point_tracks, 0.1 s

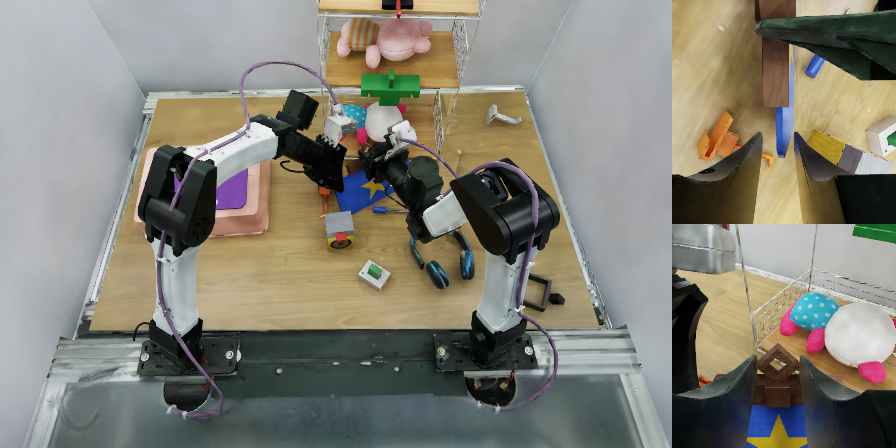R 76 -172 926, -51 -76 39, 86 -45 24, 35. L 4 -97 946, 71 24 66, 49 50 -72, 26. Camera 861, -2 -49 -87
0: (398.5, 187.3, 0.879)
1: (358.7, 154.6, 0.919)
2: (378.7, 144.8, 0.933)
10: (298.6, 165.9, 0.868)
11: (342.8, 187.2, 0.930)
12: (333.2, 179.0, 0.963)

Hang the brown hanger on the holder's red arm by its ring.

0: (398.1, 186.6, 0.878)
1: (364.5, 151.0, 0.922)
2: (371.7, 147.4, 0.927)
10: (285.8, 163.4, 0.845)
11: (332.5, 184.3, 0.907)
12: (323.2, 175.8, 0.940)
